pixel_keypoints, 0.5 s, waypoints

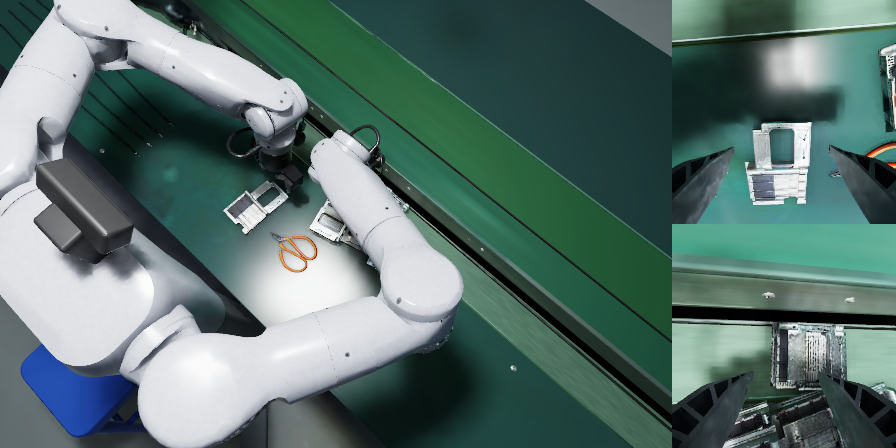R 84 -71 1019, 33 16 93, 72 60 -36, 53. L -143 -101 1025, -13 41 90, 69 69 -21, 83. Camera 1017, 0 -29 -96

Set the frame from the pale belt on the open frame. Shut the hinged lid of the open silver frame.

R509465515523453506543477508 L443398532454463526426421525
